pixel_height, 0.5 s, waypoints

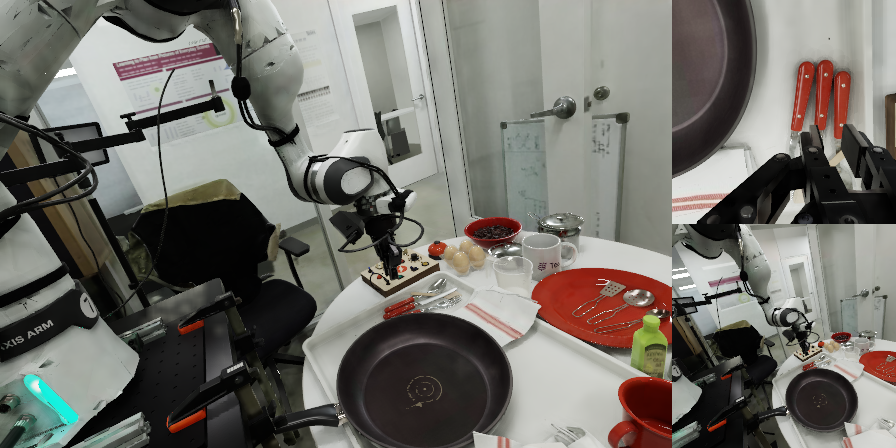R 23 412 698, -3 100 0, -27 -1 96, 22. Camera 548, -10 34 93, 96 27 0

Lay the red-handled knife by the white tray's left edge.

R410295052500503496501
